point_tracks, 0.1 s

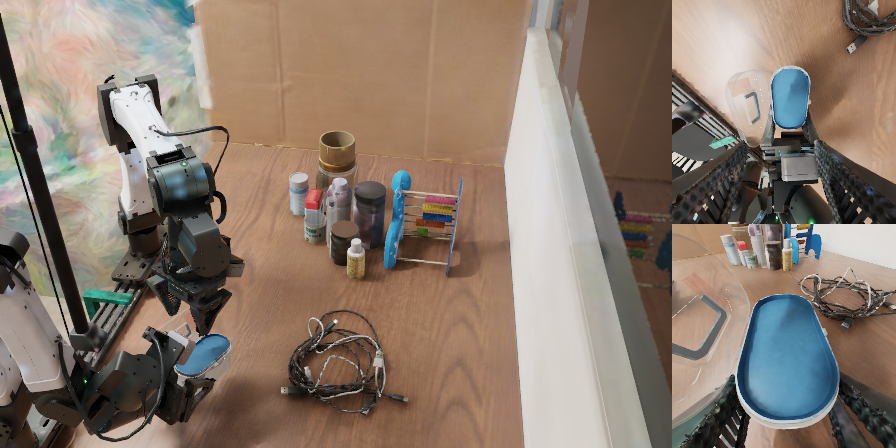R -238 256 1097, 51 -7 86, 81 36 -46, 56. L -234 149 1048, -9 87 48, 79 36 -50, 65. Camera 914, 0 -81 -59
0: (138.0, 398.4, 0.994)
1: (177.4, 366.8, 1.114)
2: (209.9, 387.9, 1.080)
10: (187.8, 253.4, 0.990)
11: (207.2, 329.1, 1.027)
12: (171.3, 306.2, 1.069)

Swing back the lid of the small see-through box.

0: (138.2, 398.6, 0.995)
1: (180.1, 368.5, 1.112)
2: (208.1, 386.5, 1.082)
10: (198.5, 264.7, 1.005)
11: (220.5, 336.3, 1.048)
12: (183.9, 314.3, 1.088)
